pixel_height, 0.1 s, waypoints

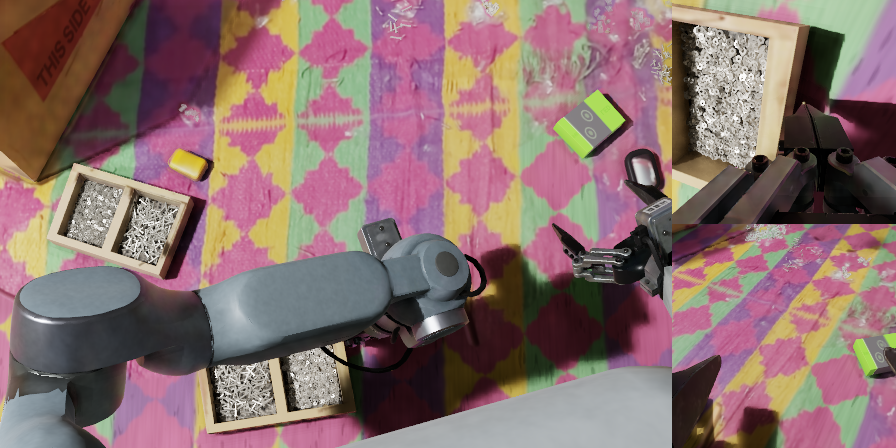R 294 952 284, -41 57 71, 86 -1 51, 101. L 23 1151 152, -23 97 -9, 91 25 33, 1. Camera 1183, 0 96 26, 100 0 0

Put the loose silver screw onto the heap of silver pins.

L356332059501501499499
